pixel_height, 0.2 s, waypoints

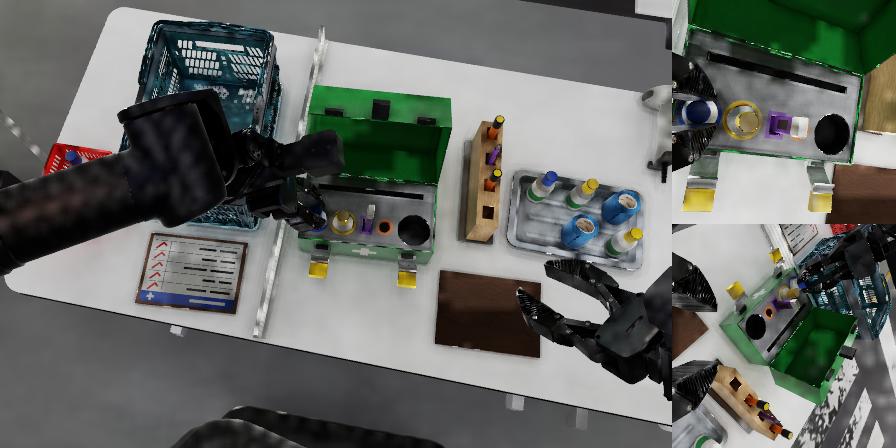R 262 691 159, -52 62 59, 75 0 66, 44. L -33 817 306, 42 91 2, 6 0 -100, 20. Camera 913, 0 94 33, 100 0 0

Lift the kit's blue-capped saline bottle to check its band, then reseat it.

R540285222500500500501 L315213095500500500491
